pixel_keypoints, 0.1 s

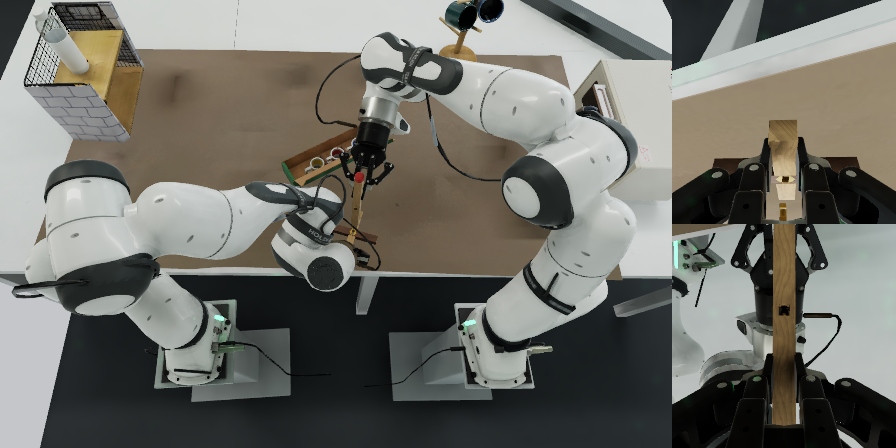R 53 -71 961, -24 97 1, 96 24 -11, 18. L 33 65 1128, 16 -9 98, -95 -30 12, 21. Camera 1079, 0 -40 -92

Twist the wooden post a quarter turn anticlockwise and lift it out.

R534385509517457506525460508 L506546501508534500515537502
